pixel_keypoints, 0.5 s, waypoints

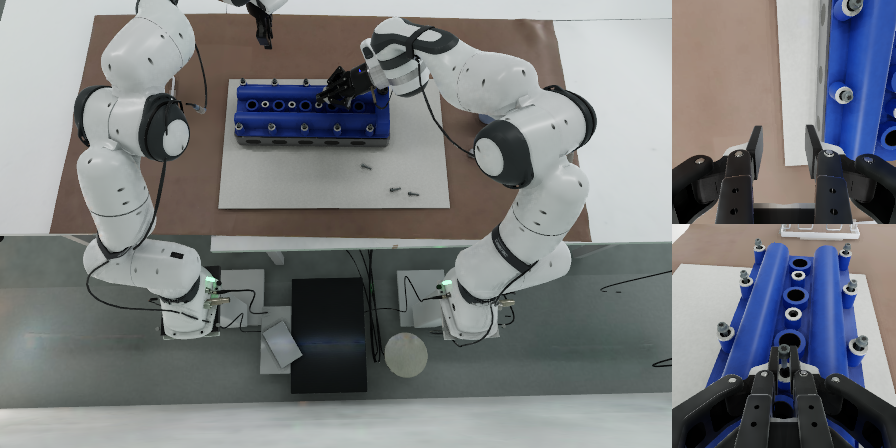R -43 -365 1173, -86 24 45, -12 -95 29, 12. L -195 -528 1163, 0 31 95, -4 95 -31, 36. Camera 1149, 0 -29 -96

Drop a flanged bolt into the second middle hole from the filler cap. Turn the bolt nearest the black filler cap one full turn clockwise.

R522293512486321514486313511 L426176497442234501424218495
